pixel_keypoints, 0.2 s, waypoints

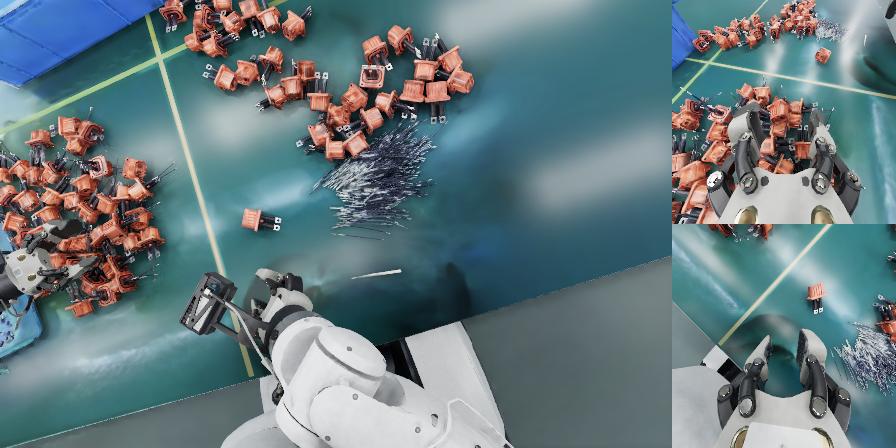R -106 98 621, -43 -25 87, 47 -88 -3, 35. L -431 31 716, 83 -51 21, 55 82 -17, 62. Camera 713, -21 -7 -98

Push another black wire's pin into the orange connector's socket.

R457654500420624500439572501 L148596441232572442208502445
